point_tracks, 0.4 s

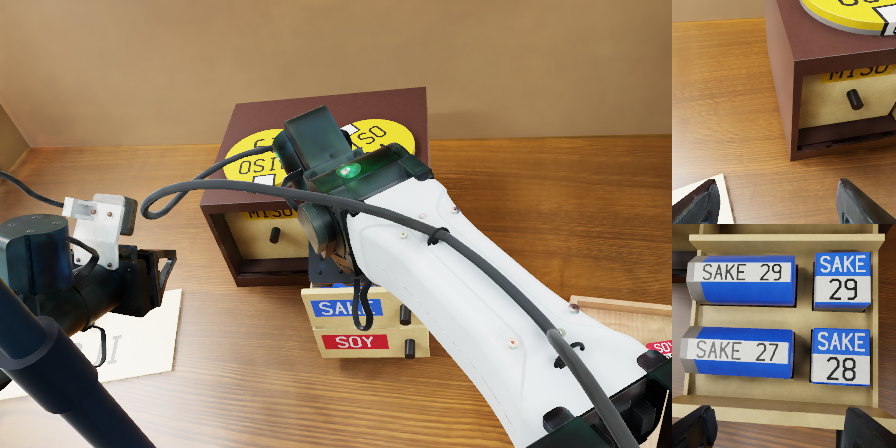R 32 42 640, 10 22 97, 100 -2 -10, 53. L -229 40 716, 31 -31 90, 95 8 -30, 51. Camera 700, -16 -69 -71
0: (358.4, 241.6, 0.524)
1: (332.1, 262.7, 0.644)
2: (398.3, 261.7, 0.637)
10: (82.7, 297.6, 0.608)
11: (175.6, 259.2, 0.705)
12: (126.6, 253.8, 0.726)

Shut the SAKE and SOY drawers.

0: (347.0, 268.9, 0.506)
1: (330.6, 271.8, 0.629)
2: (398.2, 270.6, 0.617)
10: (82.7, 297.6, 0.608)
11: (175.9, 259.2, 0.705)
12: (126.3, 253.7, 0.726)
